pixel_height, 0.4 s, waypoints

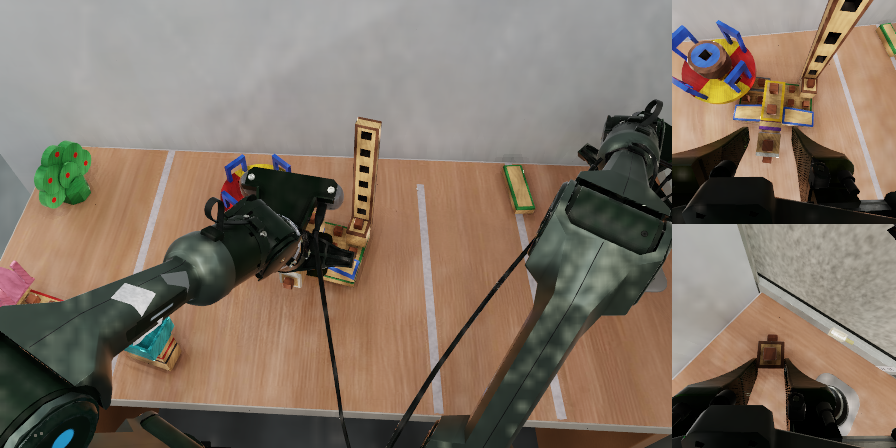R 458 664 524, 42 87 28, 56 -1 -83, 31. L -53 609 392, 10 87 49, 98 0 -21, 53. Camera 712, 0 81 58, 100 0 0

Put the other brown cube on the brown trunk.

R621224078500507499469 L297251103500500500501
